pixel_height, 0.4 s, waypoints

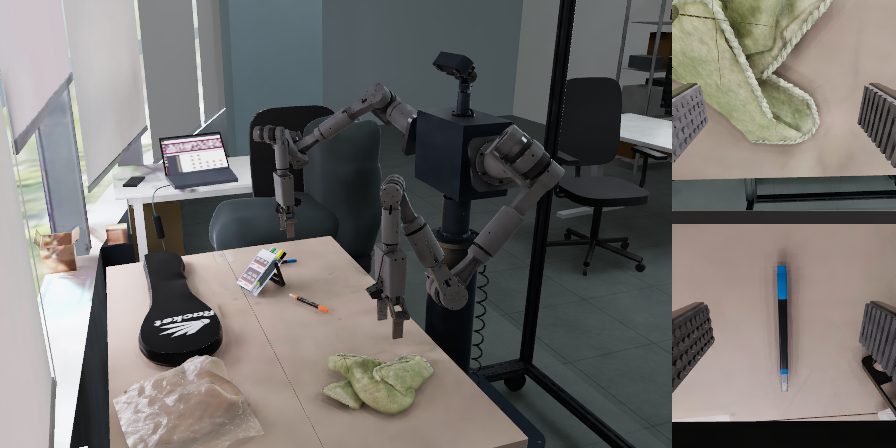R -159 741 1945, 4 100 -5, 32 -6 -94, 79. L 124 734 1305, 2 100 -1, -30 1 95, 81. Camera 847, 0 34 94, 100 0 0

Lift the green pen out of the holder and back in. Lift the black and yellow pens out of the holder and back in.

R292241106451526461501
